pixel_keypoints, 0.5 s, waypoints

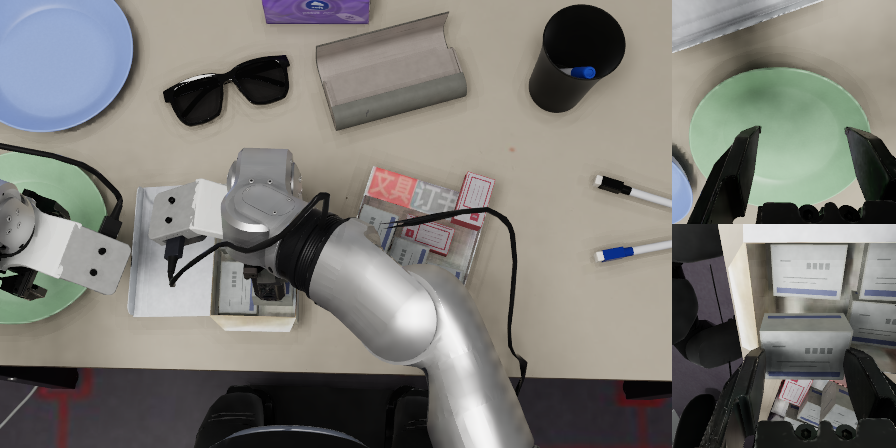R -61 46 840, 0 45 89, 3 -89 45, 48. L -278 35 839, 0 25 97, -32 92 -24, 57. Camera 905, 0 -24 -97

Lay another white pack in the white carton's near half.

R435505552440621549443545542 L172508500203605501232502499
